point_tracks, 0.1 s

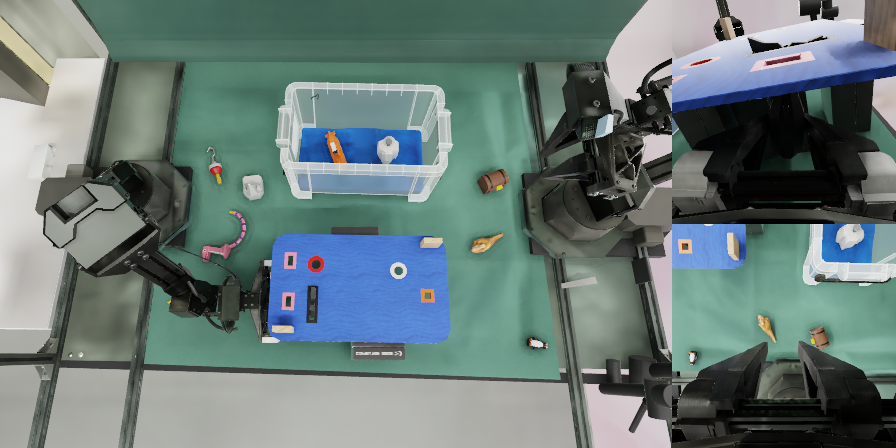R 312 -89 612, -41 27 87, 2 -95 30, 30. L -43 144 784, 100 -2 -9, 0 99 -13, 29. Camera 873, -1 -30 -95
0: (632.5, 124.7, 0.507)
1: (550.9, 179.2, 0.605)
2: (546.3, 148.3, 0.620)
10: (250.7, 300.5, 0.795)
11: (313.0, 313.9, 0.781)
12: (313.1, 287.4, 0.787)

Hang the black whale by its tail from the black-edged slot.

0: (632.6, 124.7, 0.507)
1: (550.9, 179.1, 0.605)
2: (546.3, 148.3, 0.620)
10: (250.5, 303.7, 0.790)
11: (313.2, 309.0, 0.777)
12: (313.3, 298.1, 0.781)
